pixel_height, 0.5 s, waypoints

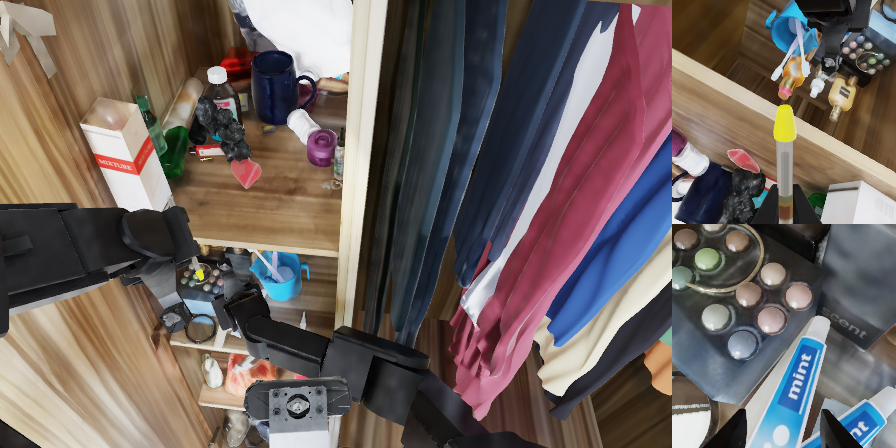R -203 908 573, -35 70 62, 87 0 49, 36. L -190 515 407, 19 78 60, -90 39 -21, 7. Camera 983, 2 75 66, 100 -3 0

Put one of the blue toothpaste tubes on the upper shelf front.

R234300075499501500502 L185249469500499498495
